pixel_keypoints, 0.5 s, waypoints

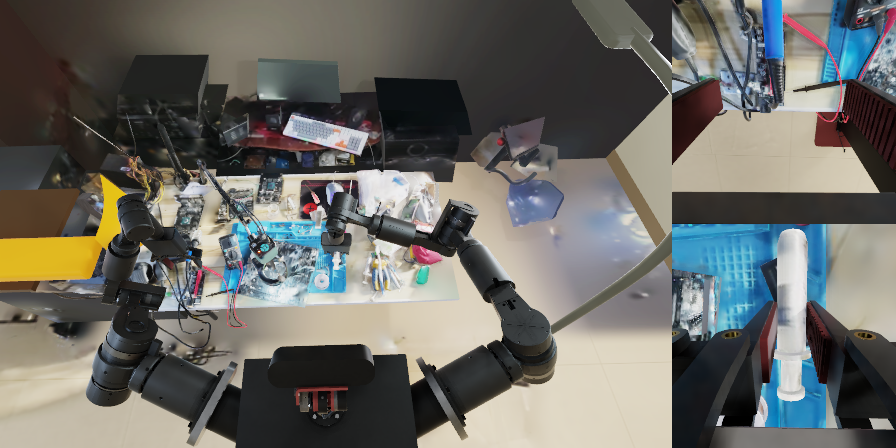R 3 111 1284, 1 29 96, 100 4 -2, 21. L -494 140 1134, 1 52 85, 100 -4 2, 86. Camera 1204, -1 -52 -86

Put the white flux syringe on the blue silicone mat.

R487537503485547503491546504
